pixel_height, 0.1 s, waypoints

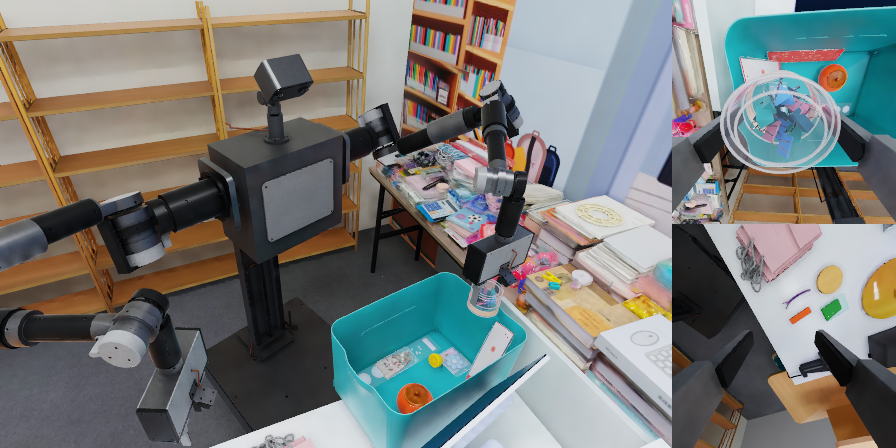R -256 696 393, 0 100 0, -4 0 -100, 54. L 351 669 687, 0 100 0, -86 0 -50, 70. Base. Camera 997, 0 56 83, 100 0 0

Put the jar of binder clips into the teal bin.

R192423301501500500499 L469308313501502500459 B500500500
